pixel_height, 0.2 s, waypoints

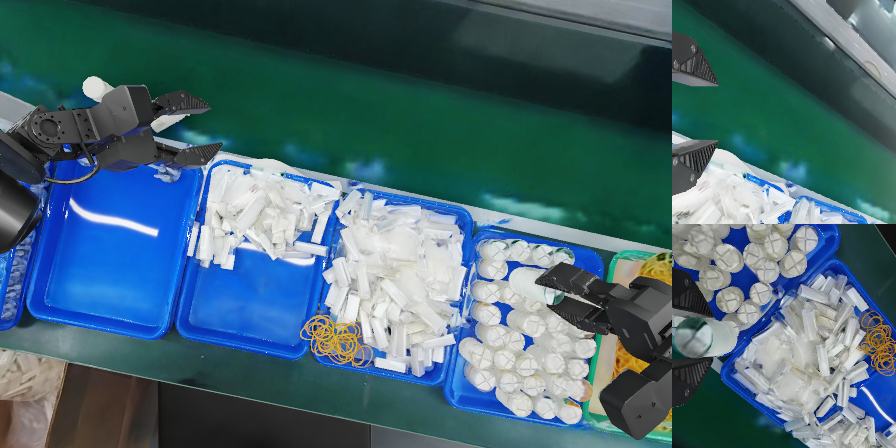R 314 660 -71, -30 95 13, -53 -28 80, 38. L -191 723 174, 55 79 28, 27 15 -95, 52. Camera 920, 1 100 3, 100 -1 0

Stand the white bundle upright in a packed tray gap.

R568290253498502495488 L197117179500494505499
